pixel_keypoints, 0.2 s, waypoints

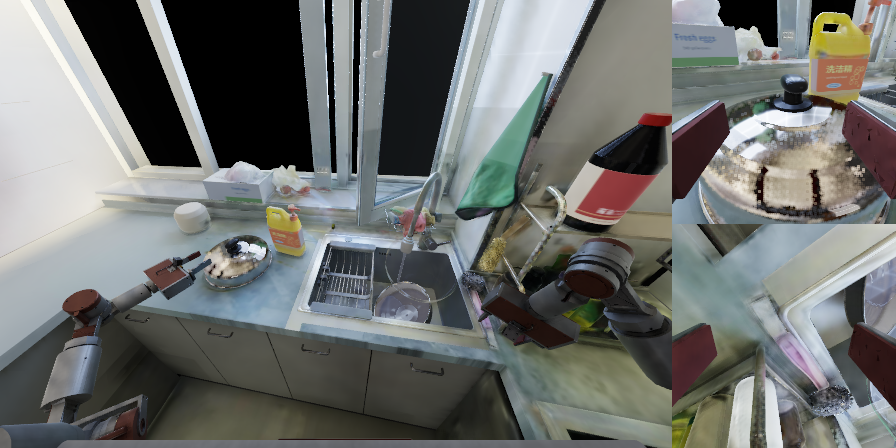R 454 291 606, 4 64 76, -75 -49 45, 84. L -507 130 826, 57 -45 68, 82 31 -48, 71. Base. Camera 912, -3 -82 -58

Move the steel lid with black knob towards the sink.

R689635500683676500643637500 L337580506377555512365545503 B500500500
